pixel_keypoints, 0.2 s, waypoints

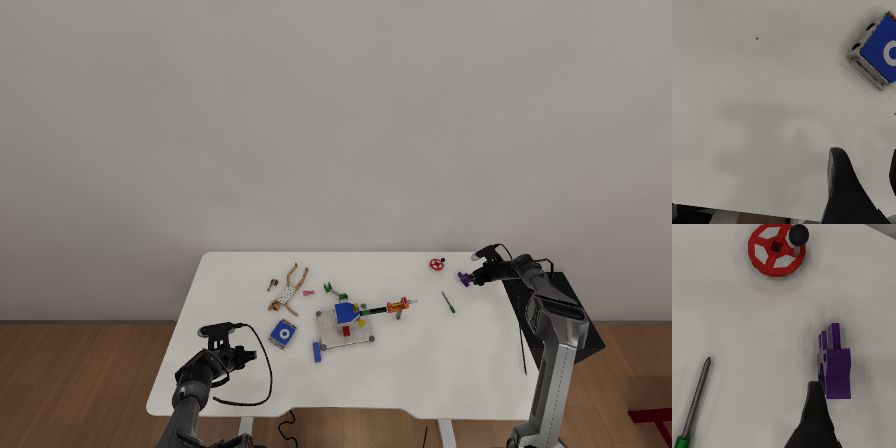R 506 182 1087, -22 26 94, 87 -38 31, 48. L -268 355 808, 2 30 95, 99 -17 3, 26. Camera 1019, -2 -67 -75

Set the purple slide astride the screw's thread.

R663569500631582498646568502 L383706500408696500393699500
